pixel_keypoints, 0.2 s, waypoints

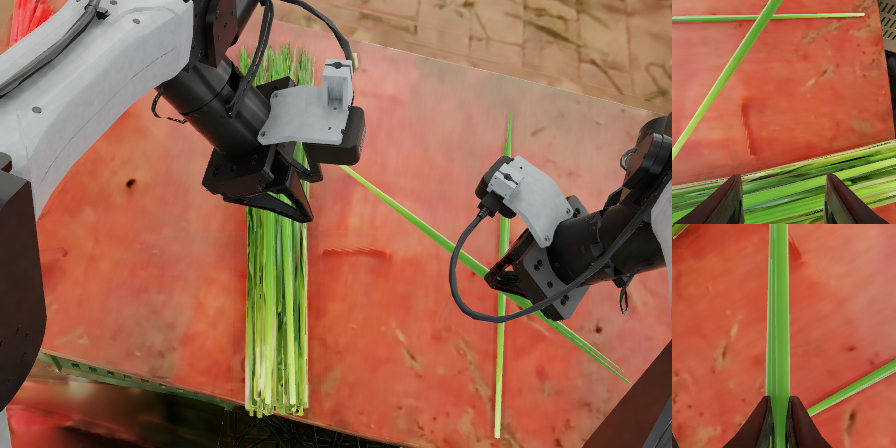R 158 49 691, -50 25 83, 60 -58 54, 9. L -28 -30 646, 52 54 67, -18 83 -53, 42. Camera 718, 13 -49 -86

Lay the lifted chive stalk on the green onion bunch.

R737479479631547480638515475 L387323501462496498476407502
